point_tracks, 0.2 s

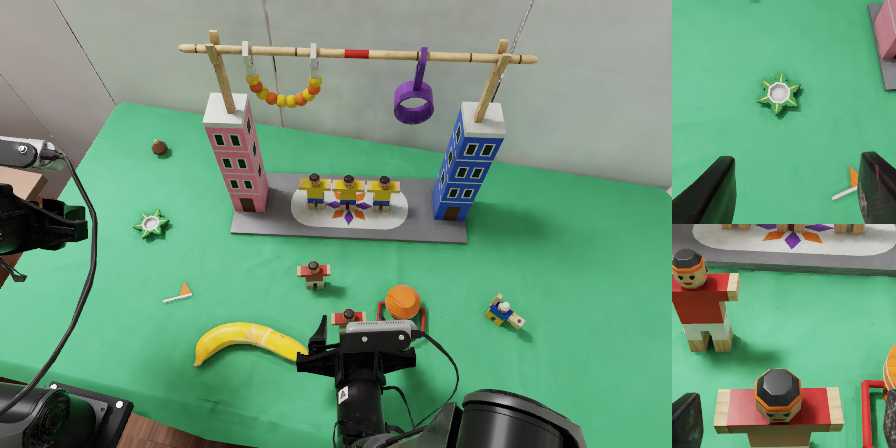R 26 152 676, -2 -50 86, 100 -4 0, 78. L -341 -14 535, 7 -17 98, 99 10 -5, 51. Camera 724, 0 -51 -86
0: (358.1, 388.2, 0.572)
1: (320.9, 324.8, 0.676)
2: (385.3, 322.0, 0.676)
10: (-35.2, 230.5, 0.417)
11: (81.9, 215.6, 0.533)
12: (25.0, 209.6, 0.537)

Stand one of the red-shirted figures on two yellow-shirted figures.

0: (354.6, 382.2, 0.580)
1: (316.8, 321.1, 0.683)
2: (380.9, 318.2, 0.685)
10: (-35.1, 230.5, 0.417)
11: (81.9, 215.6, 0.533)
12: (24.9, 209.5, 0.537)
